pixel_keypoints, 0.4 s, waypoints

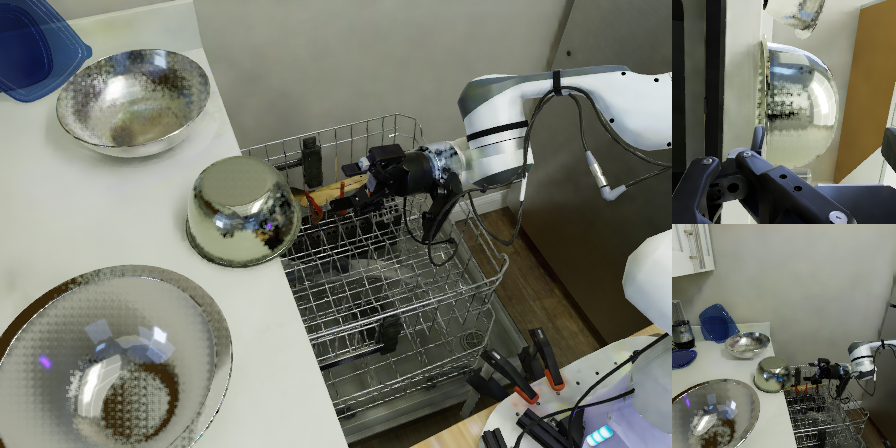R 3 -58 963, -89 22 -41, 21 -60 -78, 85. Camera 759, 0 -62 -79

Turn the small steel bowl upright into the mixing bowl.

R548455525476490514497420524
